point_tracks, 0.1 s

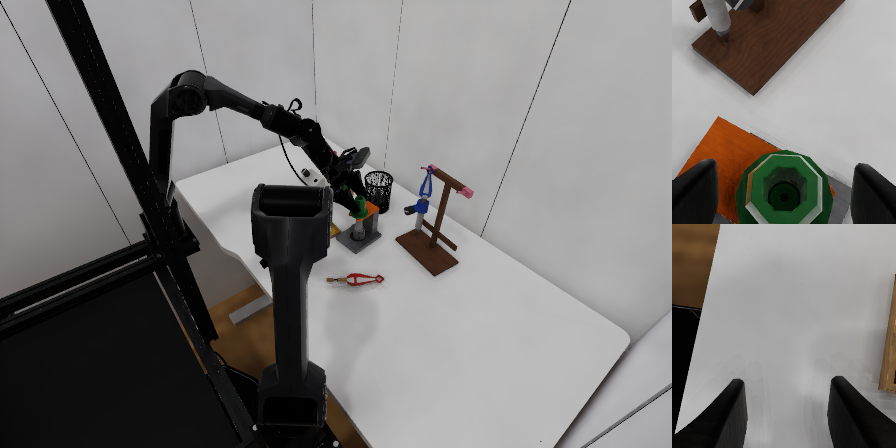R -143 79 881, -43 36 83, 68 -48 56, 36. L 59 -58 910, 61 72 33, -35 62 -71, 56. Camera 696, 0 -75 -67
0: (294.2, 240.4, 0.782)
1: (269.4, 262.2, 0.866)
2: (286.8, 250.2, 0.897)
10: (330.2, 165.1, 0.870)
11: (354.5, 210.2, 0.883)
12: (363.4, 193.2, 0.936)

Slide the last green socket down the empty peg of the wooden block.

0: (294.3, 240.4, 0.782)
1: (269.3, 262.2, 0.866)
2: (286.9, 250.1, 0.897)
10: (331.8, 167.4, 0.872)
11: (355.5, 212.6, 0.886)
12: (364.7, 195.4, 0.939)
